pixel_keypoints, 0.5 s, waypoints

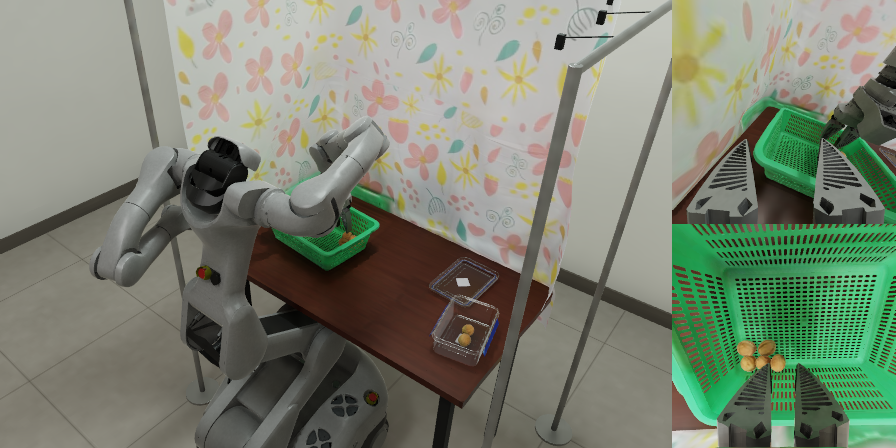R 23 7 2072, 18 71 68, -68 -41 61, 45. L -223 -58 2010, 59 -9 81, 81 3 -58, 119. Camera 1237, 0 -83 -56

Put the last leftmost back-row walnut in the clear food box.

R502475513515520511500506514 L410478500449475502421474499
